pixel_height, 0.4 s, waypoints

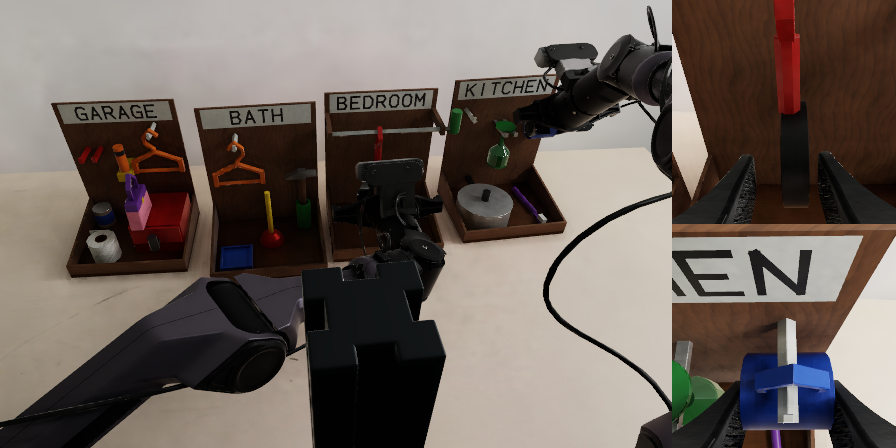R 351 428 747, -9 76 65, 99 0 14, 41. L 66 478 647, -14 15 98, 99 0 15, 34. Camera 579, 0 65 76, 100 0 0

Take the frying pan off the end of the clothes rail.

R542130144500500500490 L378186100500501500469
